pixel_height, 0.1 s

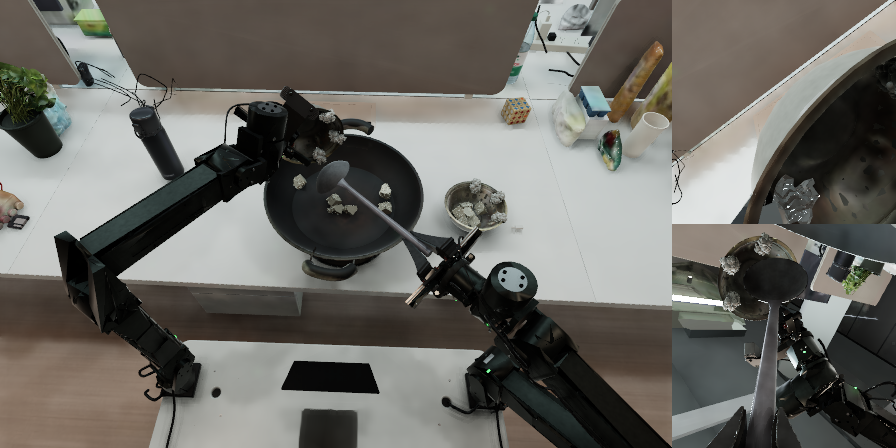R 120 584 361, -65 6 76, -69 36 -62, 15. L -122 557 626, 6 38 92, 76 58 -29, 4. Camera 855, -1 83 56, 100 2 0

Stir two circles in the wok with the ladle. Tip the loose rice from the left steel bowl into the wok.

R412238269497505503485 L281124297500500500496
